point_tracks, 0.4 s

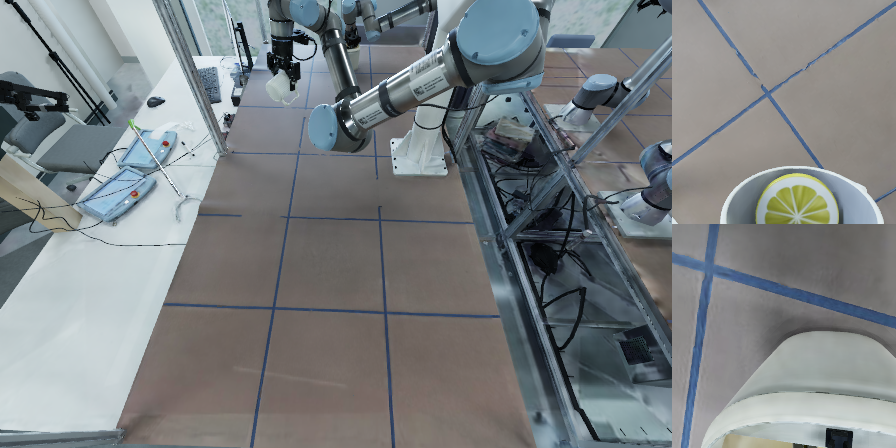R 102 -1136 1899, 11 29 95, -96 28 2, 4. L -197 -526 1100, -9 66 75, 79 50 -35, 81. Camera 1024, 0 -56 -83
0: (350.4, 35.1, 1.785)
1: (353.2, 51.2, 1.899)
2: (349.7, 52.3, 1.899)
10: (282.8, 51.4, 1.010)
11: (294.2, 90.7, 1.082)
12: (274.9, 81.8, 1.117)

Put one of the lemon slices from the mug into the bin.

0: (350.3, 35.3, 1.785)
1: (354.3, 51.1, 1.899)
2: (348.5, 52.9, 1.899)
10: (282.8, 51.4, 1.010)
11: (292.8, 90.0, 1.084)
12: (276.2, 82.4, 1.114)
